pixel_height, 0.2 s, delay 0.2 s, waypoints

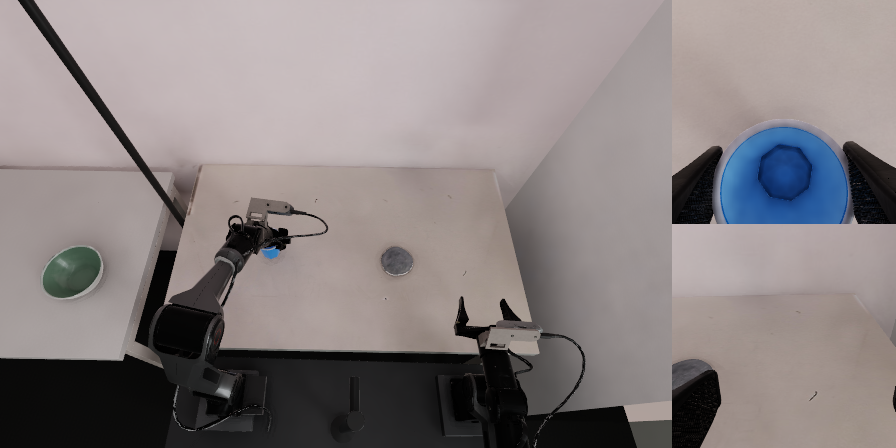R 350 851 268, 6 19 98, 100 -2 -6, 94. L -176 902 469, 6 89 45, 99 1 -14, 71. Camera 1000, 1 87 49, 100 -1 0

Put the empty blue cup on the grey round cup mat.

L291232123505510498494
